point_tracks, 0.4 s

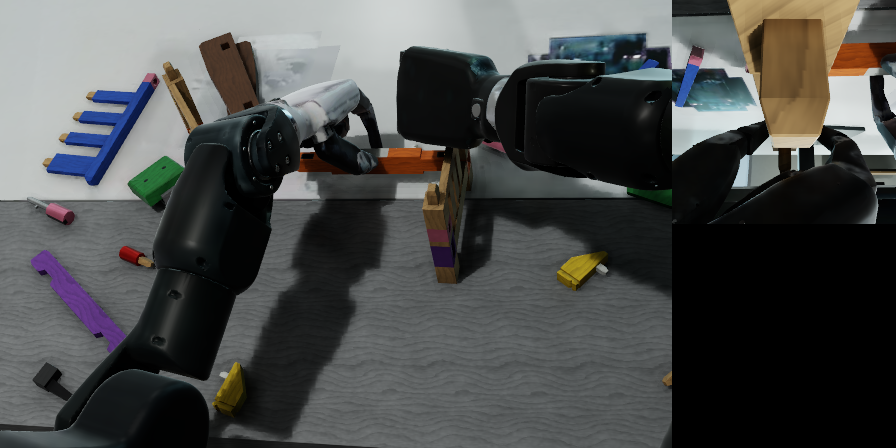R 110 -98 863, 28 -13 95, -96 -3 28, 18, tips 3 92 172, 5 134 184, -7 91 119, -28 92 121, -46 95 119. L 40 -69 923, 64 50 58, 16 -83 54, 11, tips 14 109 162, 16 146 169, 22 103 108, 41 105 108, 58 110 105. Camera 720, -19 -61 -77
0: (430.9, 122.9, 0.749)
1: (474.3, 119.0, 0.857)
2: (434.0, 118.9, 0.868)
3: (0.003, 0.092, 0.172)
4: (0.005, 0.134, 0.184)
5: (-0.007, 0.091, 0.119)
6: (-0.028, 0.092, 0.121)
7: (-0.046, 0.095, 0.119)
10: (296.1, 84.0, 0.853)
11: (378.0, 142.6, 0.931)
12: (373.9, 166.8, 0.914)
13: (0.014, 0.109, 0.162)
14: (0.016, 0.146, 0.169)
15: (0.022, 0.103, 0.108)
16: (0.041, 0.105, 0.108)
17: (0.058, 0.110, 0.105)

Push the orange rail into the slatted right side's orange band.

0: (431.4, 122.6, 0.748)
1: (462.9, 119.8, 0.860)
2: (441.6, 119.9, 0.865)
3: (0.003, 0.091, 0.172)
4: (0.005, 0.133, 0.184)
10: (303.5, 84.0, 0.851)
11: (384.3, 146.7, 0.926)
12: (381.8, 162.5, 0.915)
14: (0.016, 0.145, 0.168)
